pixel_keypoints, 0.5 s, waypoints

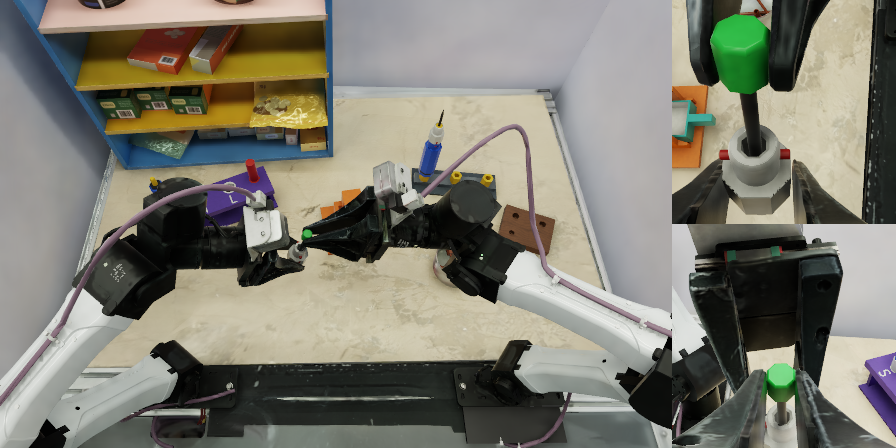R -32 14 646, -98 -4 -18, -4 -90 43, 12. L -59 47 712, 92 0 40, 17 90 -40, 28. Camera 949, 0 -49 -87

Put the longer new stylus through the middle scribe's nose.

R554530534473536543472516535 L380550500462556508459538492
